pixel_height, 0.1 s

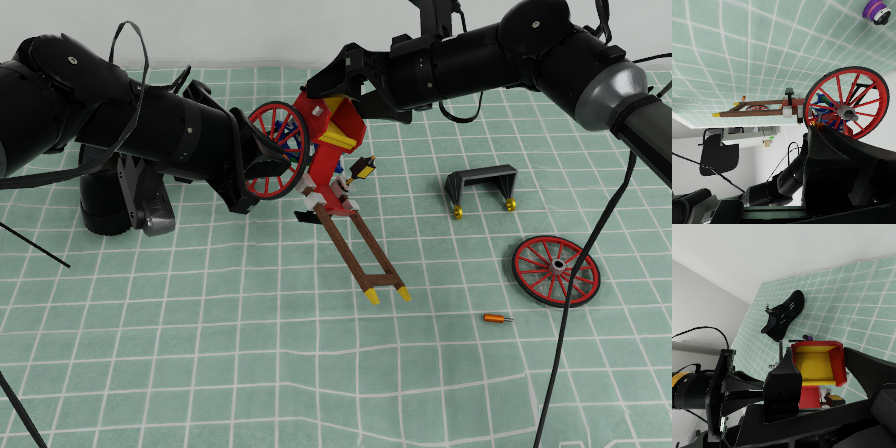R 5 370 488, -80 51 31, 60 67 43, 72. L -61 372 386, 62 67 40, -41 -16 90, 8. Camera 577, 0 77 63, 100 -1 0

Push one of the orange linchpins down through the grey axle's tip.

R339097207500500500460 L280125229507498489492
